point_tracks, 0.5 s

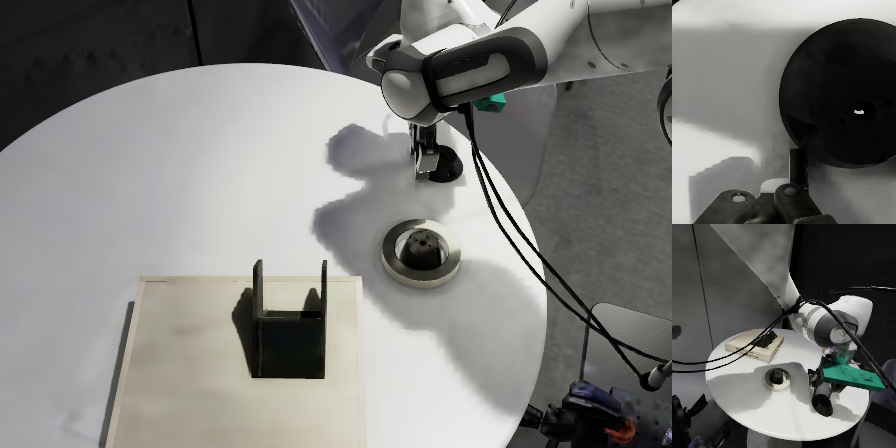R 134 -100 1210, 2 63 78, 8 78 -63, 46. Camera 884, 0 -64 -77
0: (424.7, 105.4, 1.116)
1: (416.6, 146.8, 1.231)
2: (422.9, 176.8, 1.189)

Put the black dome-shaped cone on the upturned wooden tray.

0: (452.9, 94.9, 1.127)
1: (439.3, 129.9, 1.252)
2: (450.5, 175.4, 1.186)
